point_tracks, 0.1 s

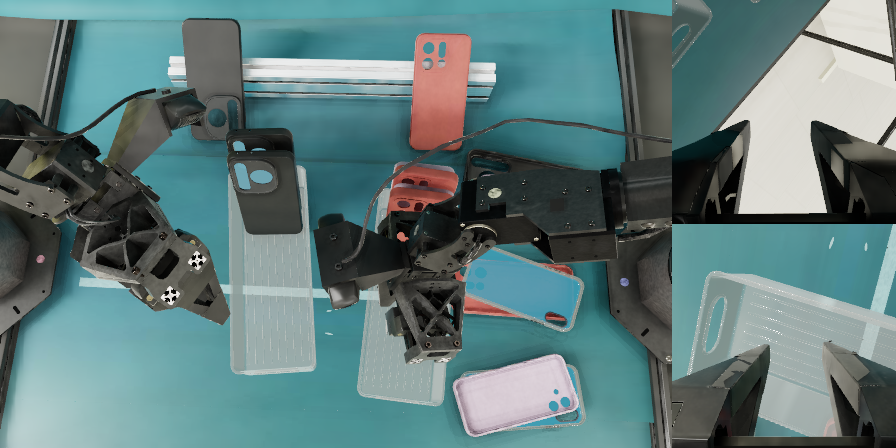R 60 98 655, -28 53 80, -14 -85 51, 29. L -112 65 513, 58 58 57, 59 18 -79, 33. Camera 790, -2 -28 -96
0: (435.3, 260.8, 0.559)
1: (394.4, 333.8, 0.643)
2: (386.0, 292.9, 0.668)
10: (92.4, 217.0, 0.445)
11: (219.2, 307.9, 0.492)
12: (193.2, 290.5, 0.534)

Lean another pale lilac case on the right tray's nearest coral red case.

0: (452.8, 287.9, 0.558)
1: (418.2, 354.3, 0.647)
2: (408.6, 312.4, 0.671)
10: (94.8, 217.3, 0.447)
11: (220.5, 308.1, 0.495)
12: (193.7, 290.4, 0.537)
